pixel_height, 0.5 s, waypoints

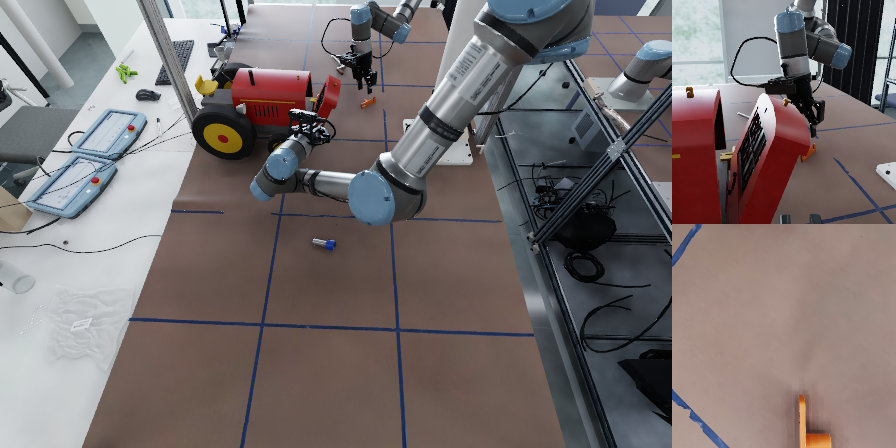R 125 926 1349, 11 98 -14, -61 18 77, 59. L -63 765 912, 28 34 90, 95 0 -30, 16. Camera 1009, 0 83 56, 100 0 0

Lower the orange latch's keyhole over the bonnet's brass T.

R365091073500500499499 L318127244500500500501
